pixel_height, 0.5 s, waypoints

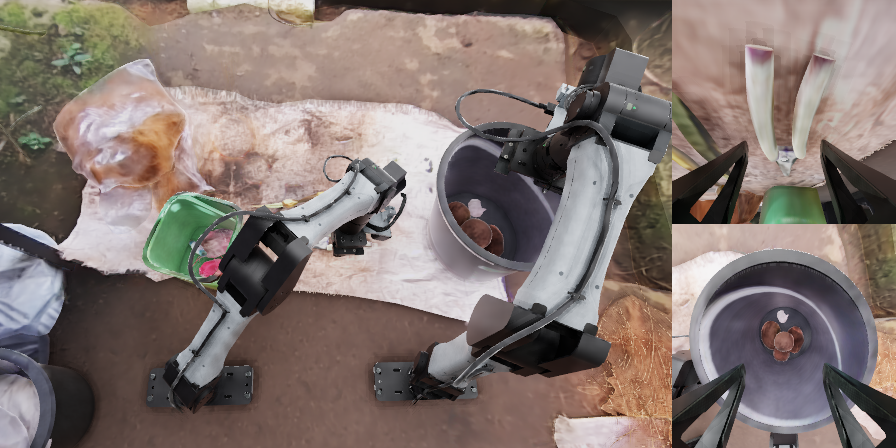R 324 561 299, 11 96 25, 92 -1 -39, 81. L 19 832 280, -26 97 -4, 12 -1 -99, 77. Camera 850, 2 94 35, 100 -2 0

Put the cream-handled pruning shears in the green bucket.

R529174289500500500501 L338238015501501499496
